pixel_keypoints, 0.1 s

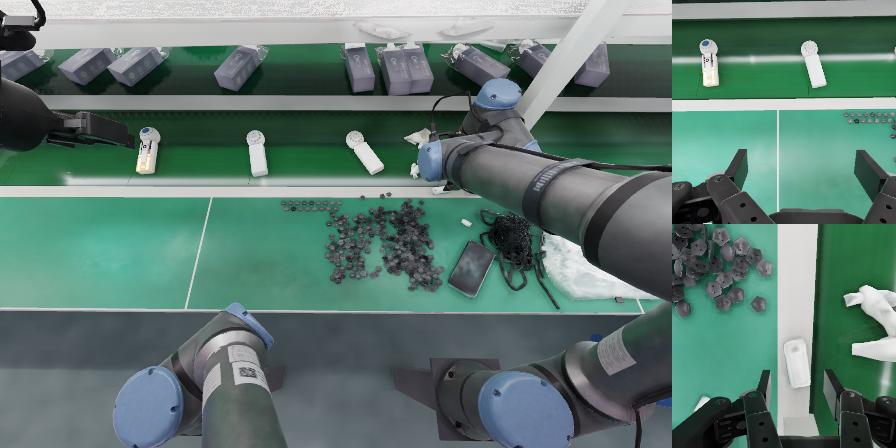R 326 -127 832, 1 42 91, -1 -91 42, 46. L -359 -126 433, 1 -6 100, 100 2 -1, 88. Camera 761, -1 -44 -90

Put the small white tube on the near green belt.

R625393507612445507607422503
